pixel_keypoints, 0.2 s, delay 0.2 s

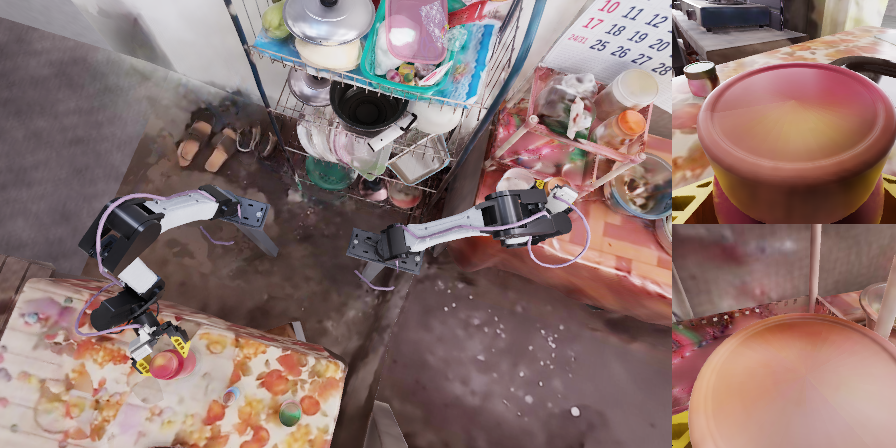R 625 -93 1096, 58 -70 42, 80 58 -16, 69. L -411 342 937, 56 82 -5, -81 54 -21, 71. Camera 868, 0 -24 -97

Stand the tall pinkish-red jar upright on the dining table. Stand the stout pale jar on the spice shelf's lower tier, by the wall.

R700495501707445498721459504 L309645500324717504345695496
